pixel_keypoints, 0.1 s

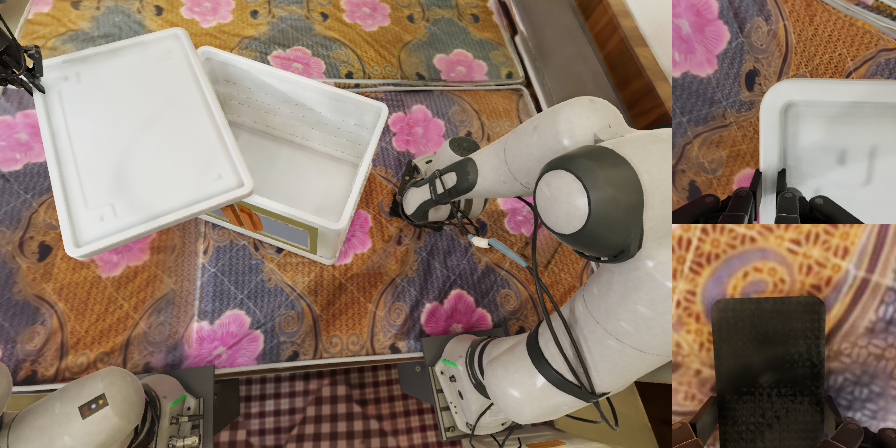R 256 -35 1031, -6 38 92, 33 -87 37, 87. L -668 -300 727, -7 37 93, 90 -38 22, 16. Camera 925, 7 -37 -93

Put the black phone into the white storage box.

R594457501578496509583470494 L153227500206296498196300502
